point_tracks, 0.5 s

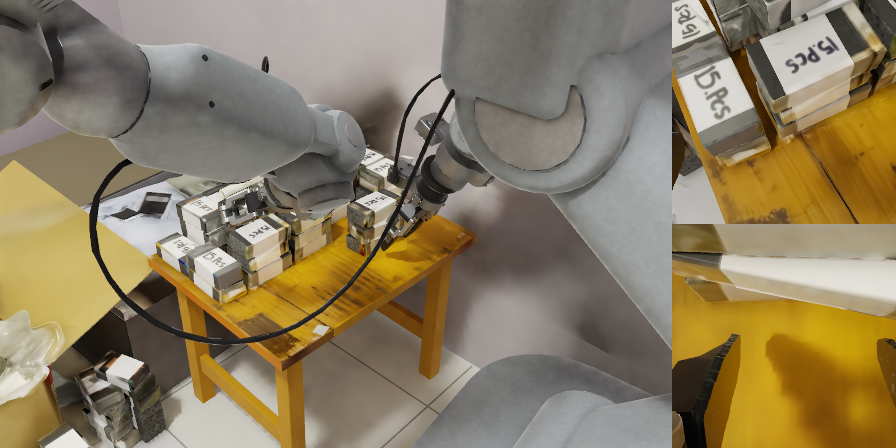R 104 28 1150, -32 57 75, 71 -38 60, 56. L -97 -8 953, -25 25 94, 93 -20 30, 100. Camera 679, 0 -84 -55
0: (425.0, 198.8, 1.059)
1: (381.3, 249.1, 1.127)
2: (409.7, 231.7, 1.172)
10: (283.4, 194.2, 0.841)
11: (308.0, 210.3, 0.971)
12: (227.8, 226.5, 0.935)

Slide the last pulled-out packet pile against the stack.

0: (406.2, 190.6, 1.082)
1: (364.6, 240.3, 1.150)
2: (392.8, 223.9, 1.195)
10: (283.2, 194.1, 0.841)
11: (307.9, 210.2, 0.971)
12: (227.7, 226.5, 0.935)
